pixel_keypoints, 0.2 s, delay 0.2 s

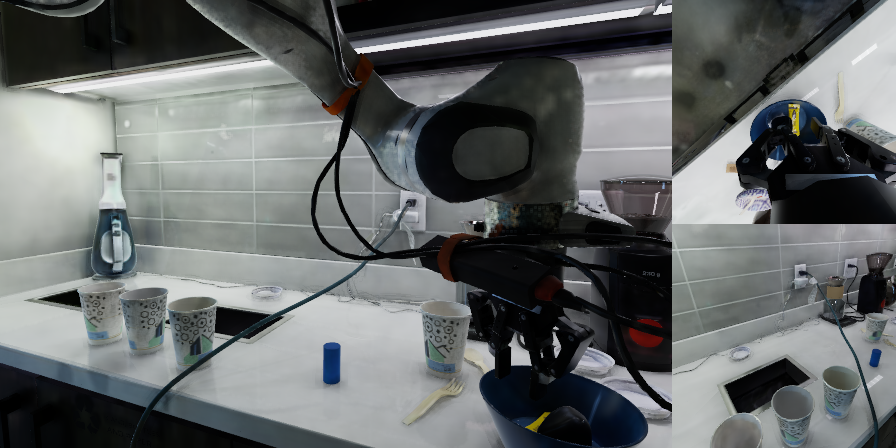R 216 181 443, 7 97 23, -49 -17 86, 39. Camera 327, 0 -99 -10

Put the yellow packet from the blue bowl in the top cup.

R699598504718758508675721498
